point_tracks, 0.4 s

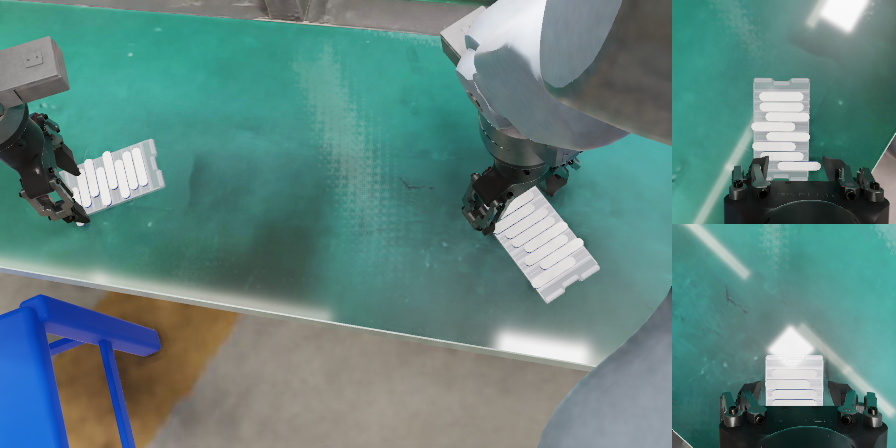R 185 -12 890, 17 36 92, 84 -53 6, 72. L -285 -32 979, 17 36 92, 29 87 -39, 60. Camera 861, -17 -36 -92
0: (522.6, 161.3, 0.780)
1: (481.0, 236.0, 0.888)
2: (557.0, 187.3, 0.893)
10: (25.5, 147.9, 0.869)
11: (85.6, 226.5, 0.964)
12: (73.2, 164.5, 0.995)

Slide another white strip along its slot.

0: (523.0, 161.4, 0.780)
1: (480.6, 236.5, 0.888)
2: (557.8, 187.1, 0.893)
10: (19.0, 156.4, 0.872)
11: (79.5, 234.2, 0.966)
12: (67.2, 171.8, 0.998)
